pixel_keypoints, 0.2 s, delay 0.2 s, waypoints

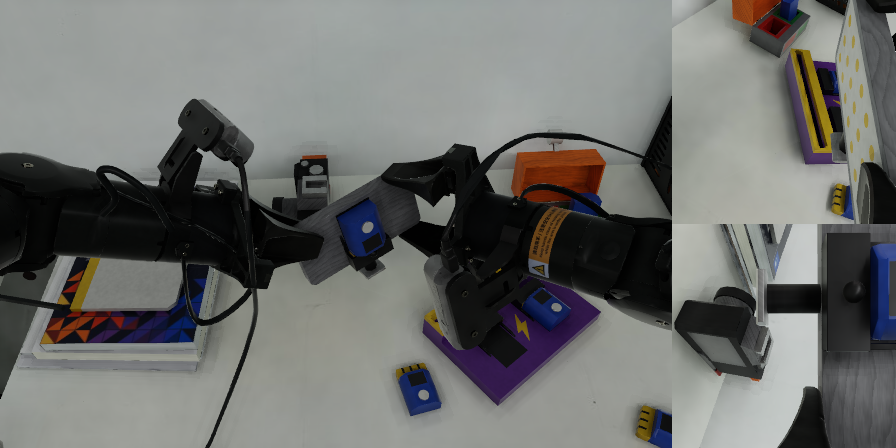R 63 -18 524, -73 -24 64, -28 -75 -60, 62. L -29 13 498, 82 11 56, 46 44 -77, 14. Camera 581, -4 -67 -74

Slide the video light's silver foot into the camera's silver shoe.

R688522499577528507556410492 L333499501472530509462512492
